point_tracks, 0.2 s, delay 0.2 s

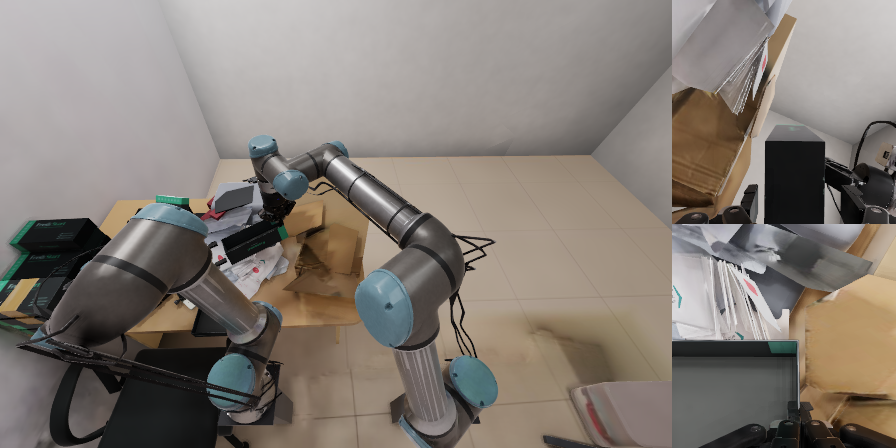R -193 -5 919, -1 64 77, 85 -41 34, 3. L -384 95 874, 84 -43 32, -23 -83 -51, 66. Camera 987, 1 -64 -77
0: (274.6, 197.8, 0.827)
1: (277.6, 223.8, 0.915)
2: (283.6, 221.1, 0.923)
10: (182.9, 270.3, 0.835)
11: (214.2, 242.3, 0.852)
12: (225.9, 262.3, 0.896)

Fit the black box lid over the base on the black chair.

0: (274.6, 197.8, 0.827)
1: (277.9, 223.6, 0.916)
2: (283.3, 221.3, 0.923)
10: (186.4, 269.9, 0.840)
11: (217.3, 242.0, 0.856)
12: (229.0, 261.8, 0.900)
